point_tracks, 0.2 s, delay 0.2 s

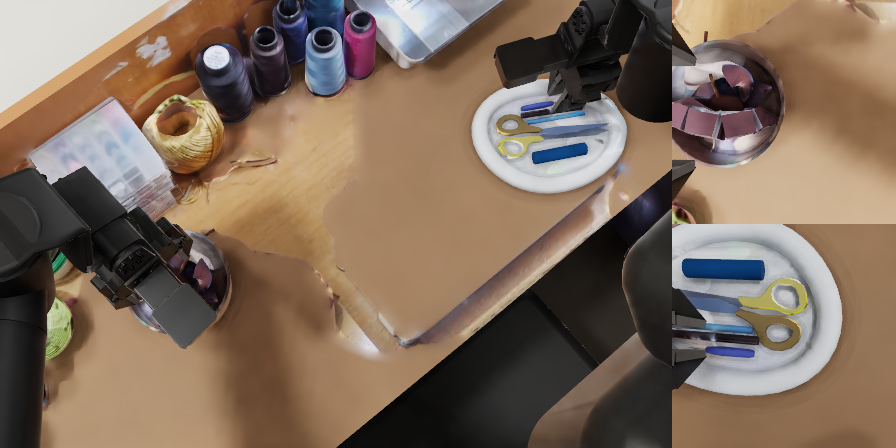R 311 -176 988, 0 26 97, -27 -93 25, 17. L -214 56 847, 0 27 96, -72 67 -18, 69. Camera 965, 0 -26 -96
0: (592.7, 52.7, 0.872)
1: (567.4, 107.4, 0.983)
2: (558.2, 83.6, 0.992)
10: (125.3, 248.1, 0.732)
11: (125.0, 298.2, 0.839)
12: (182.9, 246.3, 0.856)

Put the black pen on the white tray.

0: (602.8, 49.7, 0.842)
1: (591.8, 120.4, 0.948)
2: (550.6, 68.6, 0.968)
10: (125.4, 248.2, 0.732)
11: (124.9, 298.4, 0.839)
12: (183.0, 246.3, 0.856)
